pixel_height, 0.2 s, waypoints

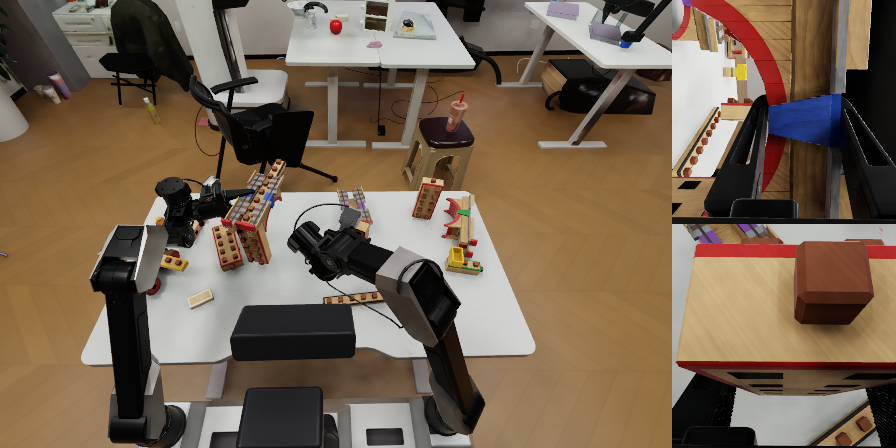R 59 628 464, 40 49 78, 90 -2 -44, 63. L -221 593 564, 94 0 35, -1 -100 1, 38. Camera 804, 1 78 63, 100 -1 0

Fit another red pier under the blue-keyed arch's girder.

R338237136501504501458 L252198211499500500462
